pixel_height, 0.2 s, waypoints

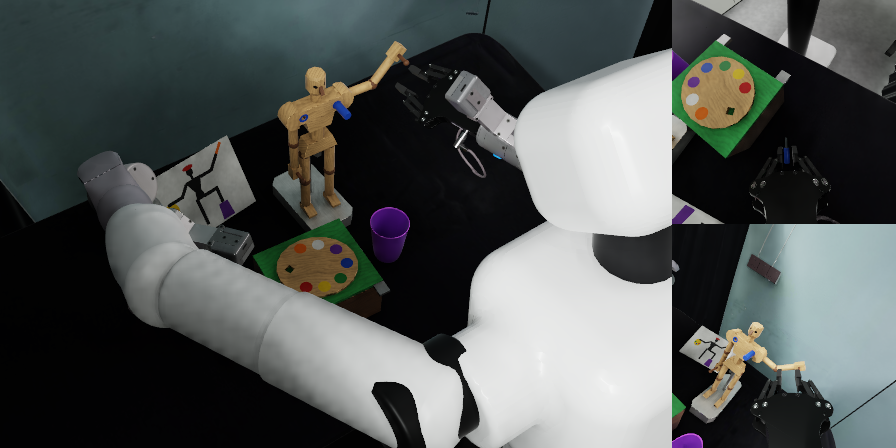R 115 821 914, -72 4 69, 55 -57 61, 24. L -161 1071 675, 46 86 -20, -40 0 -92, 19. Camera 1118, 1 79 62, 100 -1 0

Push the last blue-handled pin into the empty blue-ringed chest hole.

R410092296462492542501 L225311048500499499499
